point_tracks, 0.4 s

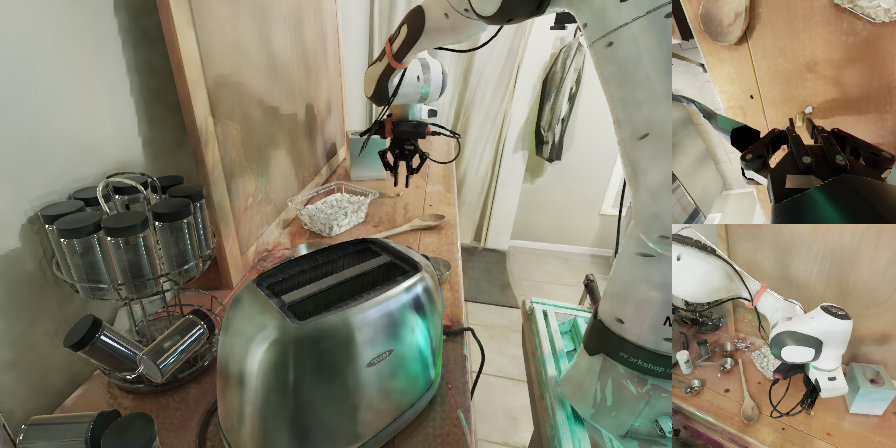R 181 -114 1084, 1 91 41, -92 -15 37, 27. Camera 405, -2 -90 -43
0: (404.4, 138.8, 1.034)
1: (410.4, 183.4, 1.075)
2: (393.5, 181.5, 1.092)

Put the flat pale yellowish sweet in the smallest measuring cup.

0: (403.0, 146.8, 1.050)
1: (408.9, 190.2, 1.093)
2: (392.1, 188.0, 1.110)
